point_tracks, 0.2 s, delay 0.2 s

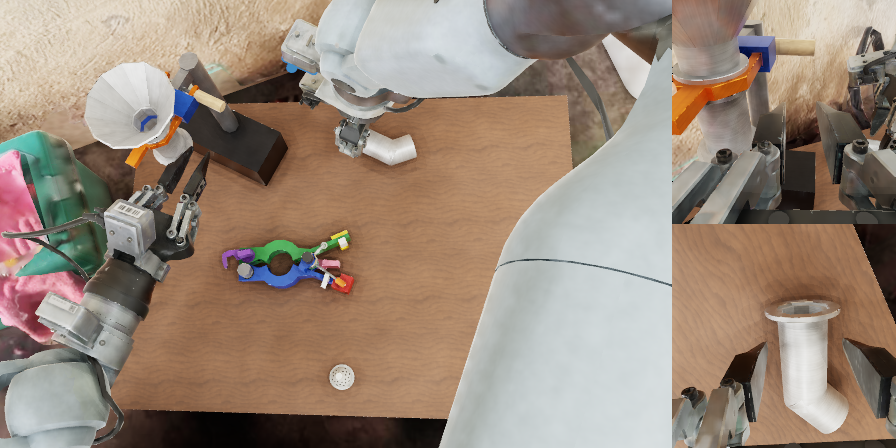R 39 -124 891, 4 17 98, 45 -88 13, 52. L -159 -76 728, 37 -85 37, 93 32 -19, 20. Camera 967, -11 -26 -96
0: (363.9, 104.9, 0.773)
1: (352.3, 157.6, 0.886)
2: (375.3, 113.0, 0.895)
10: (145.8, 248.9, 0.685)
11: (212.2, 163.2, 0.725)
12: (181.1, 152.6, 0.732)

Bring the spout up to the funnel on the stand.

0: (363.5, 109.7, 0.787)
1: (352.9, 161.5, 0.900)
2: (375.4, 117.9, 0.910)
10: (145.9, 249.0, 0.684)
11: (212.2, 163.3, 0.724)
12: (181.3, 152.7, 0.732)
